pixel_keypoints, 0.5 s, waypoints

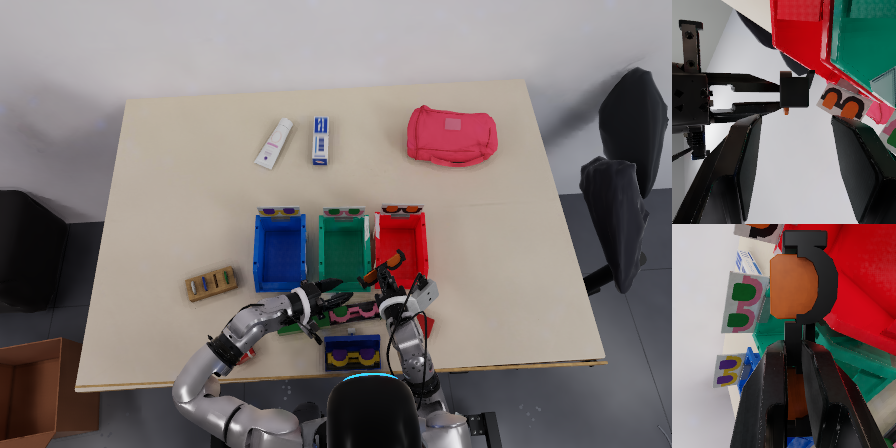R 100 102 944, -16 -65 74, 31 68 67, 9. L 15 136 929, 87 -23 44, -49 -50 71, 39. Camera 1035, 0 -41 -91

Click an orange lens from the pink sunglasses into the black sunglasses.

R561641497545569500547577494 L461620504507583500519606507
